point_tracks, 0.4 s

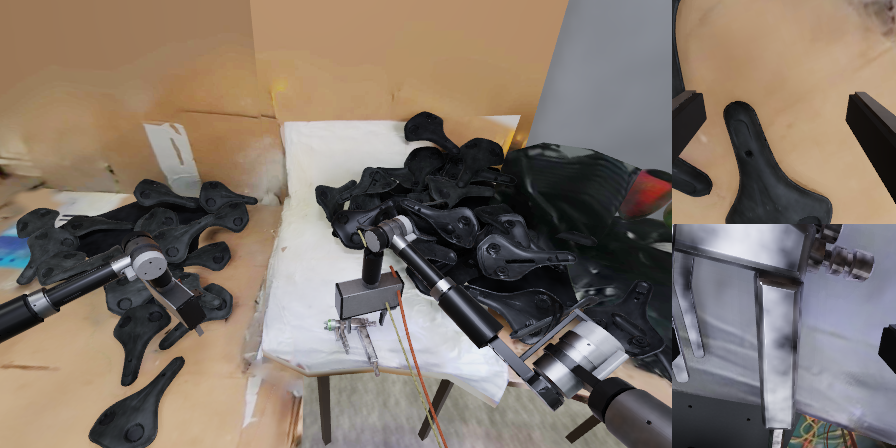R 76 262 829, -1 79 62, 96 -16 23, 82. L -363 253 805, 4 73 68, 80 38 -47, 60. Base. Camera 864, 0 -78 -63
0: (368.7, 295.0, 0.755)
1: (346.4, 329.7, 0.817)
2: (383.4, 320.6, 0.840)
10: (173.3, 296.7, 0.724)
11: (201.2, 333.0, 0.787)
12: (182.6, 316.1, 0.824)
base: (0.000, 0.000, 0.000)

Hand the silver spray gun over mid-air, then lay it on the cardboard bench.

0: (366.5, 294.3, 0.757)
1: (345.1, 328.9, 0.820)
2: (382.0, 319.5, 0.842)
10: (173.3, 296.6, 0.724)
11: (201.0, 332.7, 0.787)
12: (182.9, 316.3, 0.823)
